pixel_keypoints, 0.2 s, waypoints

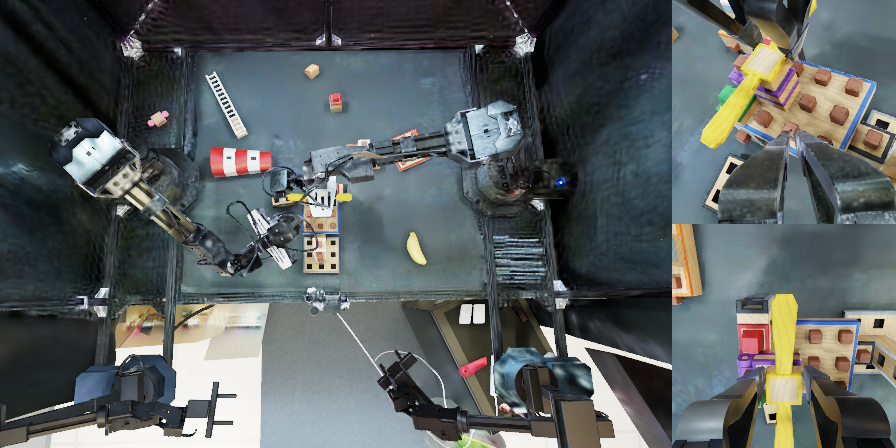R -27 -69 937, 1 20 98, 1 98 -20, 30. L -91 -10 931, 63 -45 63, 54 84 5, 0. Camera 1035, 1 -19 -98

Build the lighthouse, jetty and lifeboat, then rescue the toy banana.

R487439496488447495488470499 L427529500
